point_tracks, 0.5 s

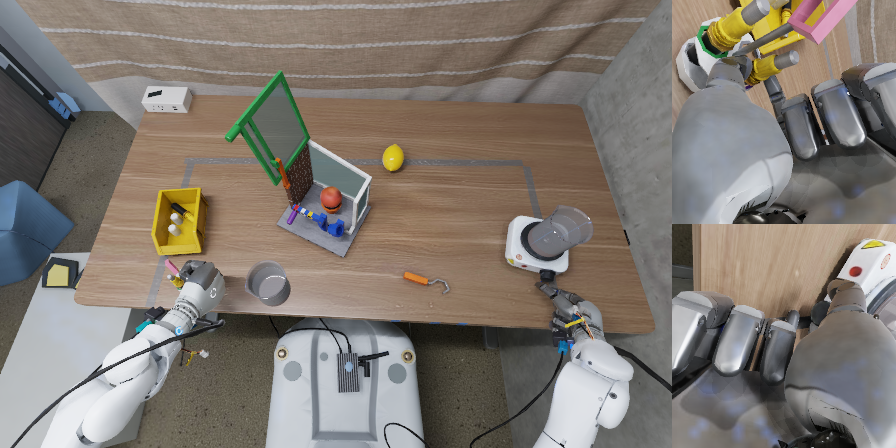R 514 162 832, -40 -33 86, -80 -33 -50, 43, tips -58 -136 238, -55 -189 239, -26 -143 137, -5 -145 133, 14 -152 126. L -338 124 804, -68 -30 68, 63 -70 32, 17, tips -57 156 215, -57 183 217, -29 154 120, -8 155 117, 11 162 110. Camera 863, -2 -42 -91
0: (595.7, 317.0, 0.729)
1: (550.3, 292.6, 0.848)
2: (537.8, 286.6, 0.816)
3: (-0.058, -0.136, 0.238)
4: (-0.055, -0.189, 0.239)
5: (-0.026, -0.143, 0.137)
6: (-0.005, -0.145, 0.133)
7: (0.014, -0.152, 0.126)
10: (216.0, 298.7, 0.723)
11: (199.9, 270.4, 0.810)
12: (188.1, 282.1, 0.798)
13: (-0.057, 0.156, 0.215)
14: (-0.057, 0.183, 0.217)
15: (-0.029, 0.154, 0.120)
16: (-0.008, 0.155, 0.117)
17: (0.011, 0.162, 0.110)

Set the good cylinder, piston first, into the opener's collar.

0: (595.7, 316.9, 0.729)
1: (550.6, 292.7, 0.848)
2: (537.6, 286.4, 0.816)
4: (-0.055, -0.188, 0.238)
7: (0.014, -0.152, 0.125)
10: (217.2, 290.8, 0.700)
11: (196.6, 265.7, 0.783)
12: (186.6, 274.4, 0.771)
14: (-0.057, 0.182, 0.216)
